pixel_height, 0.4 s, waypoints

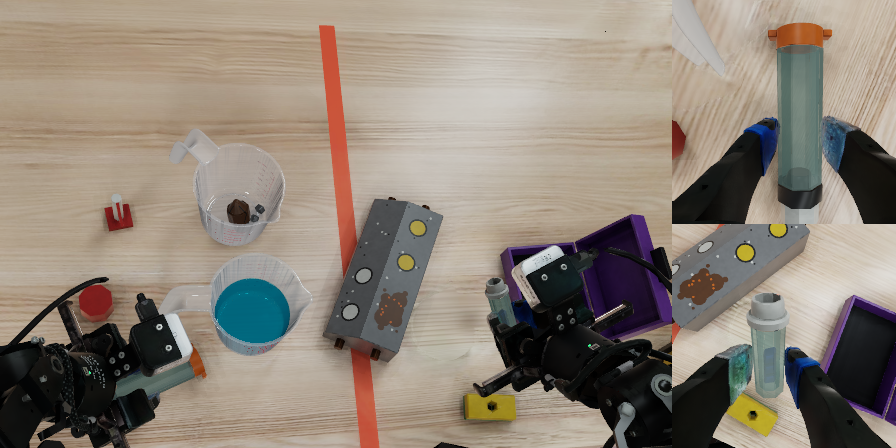R 305 746 236, -24 78 57, 87 -8 48, 19. L -36 843 176, 44 87 22, 46 -1 -89, 27. Camera 865, 17 91 39, 98 -18 0

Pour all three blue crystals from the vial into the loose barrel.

R498305119516488490481 L144382083501492499473
